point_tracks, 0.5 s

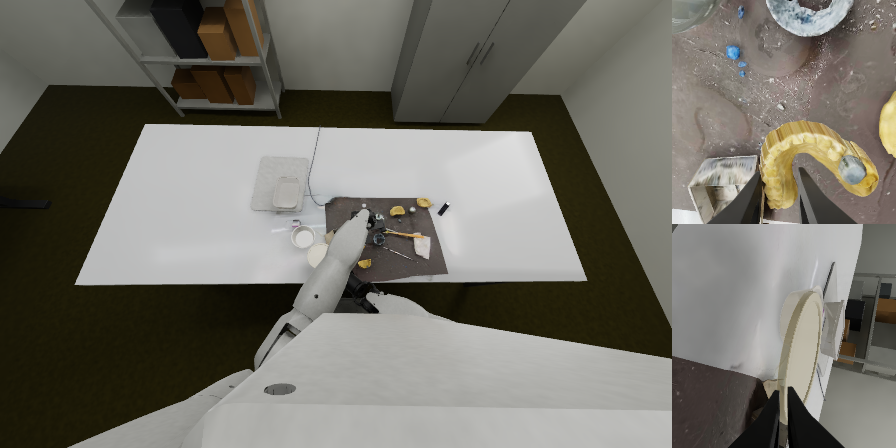R -17 162 818, -67 -43 61, -31 -58 -75, 5. L 83 57 857, 0 34 94, 24 91 -33, 21. Base. Head 0 69. Camera 893, 0 -35 -94
0: (353.8, 284.7, 0.745)
1: (332.6, 267.3, 0.827)
2: (330.5, 264.5, 0.808)
10: (359.6, 228.6, 0.744)
11: (357.9, 242.9, 0.850)
12: (355.1, 233.3, 0.864)
base: (0.000, 0.000, 0.000)
head: (0.000, 1.205)

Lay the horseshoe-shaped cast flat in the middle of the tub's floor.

0: (353.8, 284.7, 0.745)
1: (332.4, 267.1, 0.825)
2: (330.7, 264.8, 0.810)
10: (349.8, 226.8, 0.744)
11: (348.9, 240.1, 0.851)
12: (347.4, 232.8, 0.862)
